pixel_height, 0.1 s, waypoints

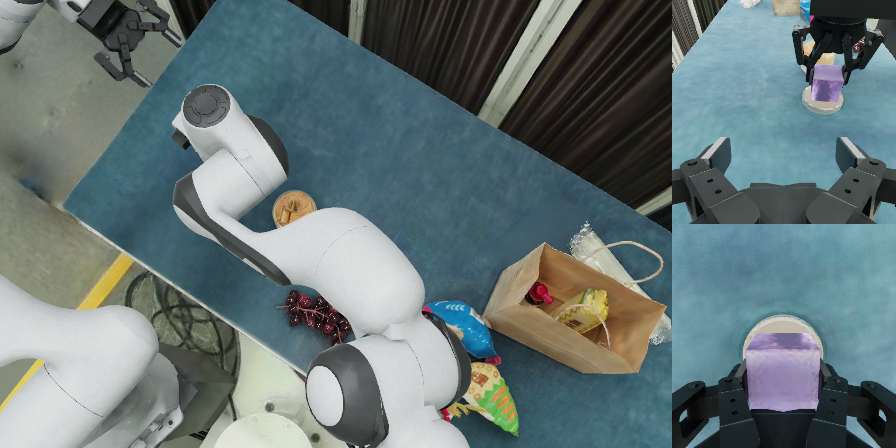R -179 1319 389, 1 100 -1, 64 0 77, 48. L -309 1244 569, 71 54 -46, -54 -1 -84, 85. Camera 1377, 0 98 22, 100 0 0

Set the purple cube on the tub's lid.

R238173050500500501470 L163064133500500500501
